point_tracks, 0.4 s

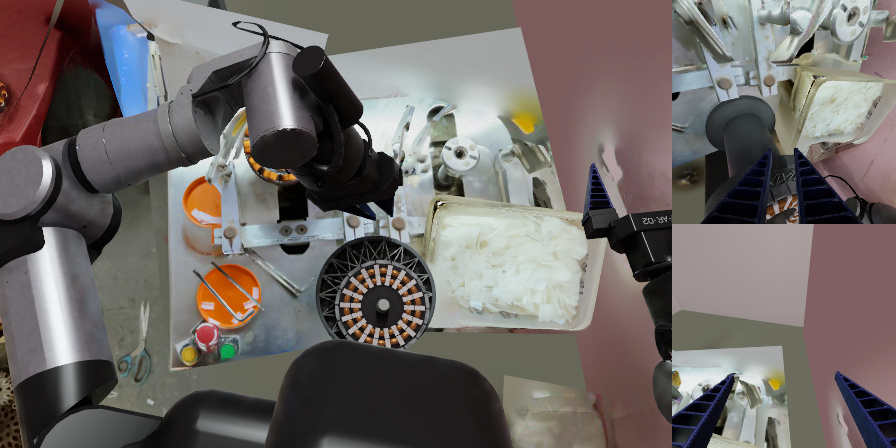R 376 -73 790, -10 -88 46, 99 -11 1, 103. L 61 -16 863, 43 34 84, 90 -19 -39, 24. Camera 1036, 0 -21 -98
0: (669.4, 252.5, 0.734)
1: (587.6, 171.3, 0.790)
2: (685.4, 160.8, 0.790)
10: (343.6, 176.9, 0.762)
11: (395.8, 208.9, 0.854)
12: (365.9, 215.2, 0.871)

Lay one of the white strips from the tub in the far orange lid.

10: (377.3, 160.5, 0.738)
11: (437.2, 203.1, 0.815)
12: (406.5, 204.2, 0.841)
